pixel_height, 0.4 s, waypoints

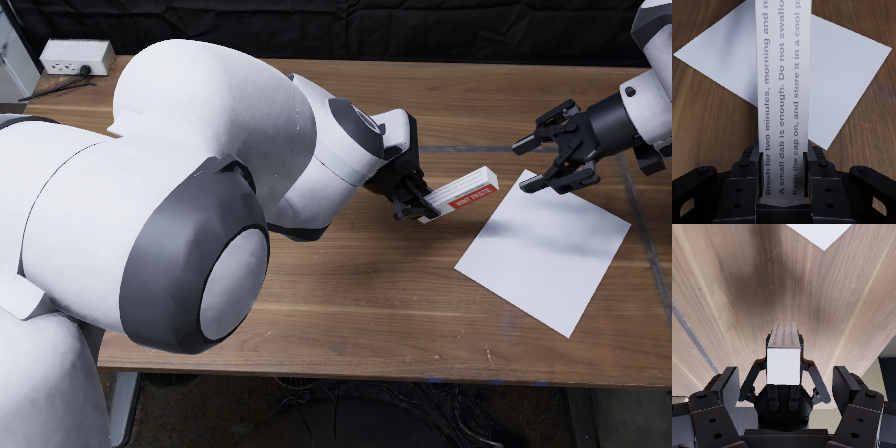R 282 645 521, -70 71 3, -2 2 -100, 61. L 153 749 527, 70 71 -2, -3 0 -100, 22. Camera 873, 0 84 54, 100 0 0

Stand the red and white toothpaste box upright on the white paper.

R522163231498501500500 L429203124501501501478
